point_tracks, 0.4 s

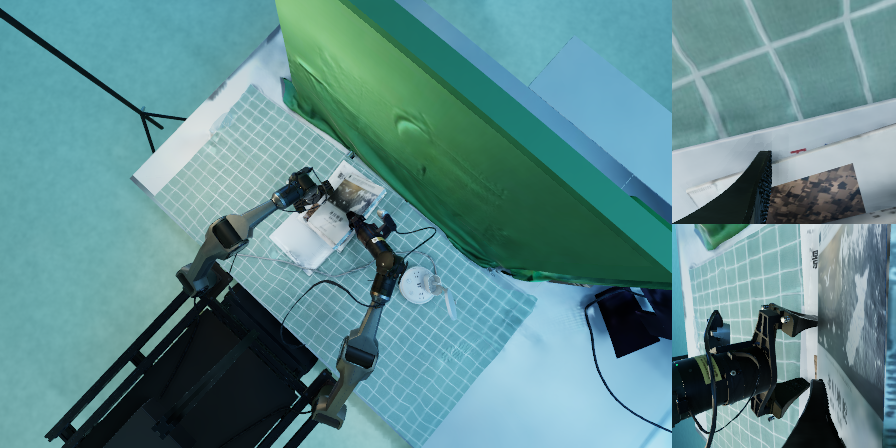R 61 -14 953, -41 -55 73, 49 54 68, 51. L -76 -90 1084, 8 12 99, 85 -52 -1, 99. Camera 1096, 0 -9 -100
0: (372.9, 241.4, 0.865)
1: (349.6, 213.4, 0.928)
2: (359.3, 225.5, 0.977)
10: (310.0, 192.5, 0.965)
11: (329.2, 191.3, 1.083)
12: (301.9, 208.1, 1.085)

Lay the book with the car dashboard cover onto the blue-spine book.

0: (370.7, 240.6, 0.846)
1: (346.7, 211.5, 0.905)
2: (356.4, 222.9, 0.955)
10: (314.0, 188.9, 0.960)
11: (331.0, 181.3, 1.075)
12: (307.6, 203.6, 1.084)
